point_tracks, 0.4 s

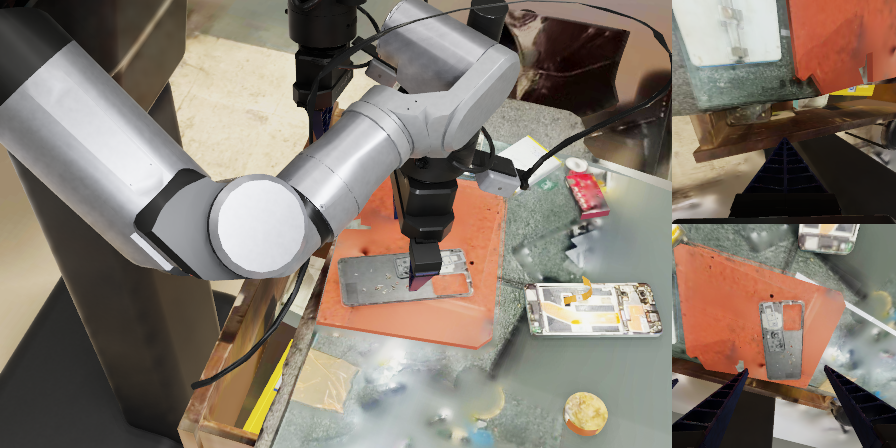R 84 29 980, -1 62 79, 11 78 -61, 103. L -18 -118 1177, 5 82 57, -33 55 -77, 0. Camera 869, 0 -62 -78
0: (415.7, 180.9, 0.886)
1: (398.9, 207.8, 1.018)
2: (416.5, 292.0, 0.943)
10: (318.3, 60.8, 1.109)
11: (320.8, 143.7, 1.169)
12: (325.6, 137.0, 1.184)

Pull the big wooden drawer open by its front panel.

0: (414.2, 178.5, 0.895)
1: (397.9, 205.9, 1.027)
2: (415.6, 288.9, 0.951)
10: (312.4, 64.8, 1.114)
11: (315.5, 146.9, 1.175)
12: (320.3, 140.1, 1.190)
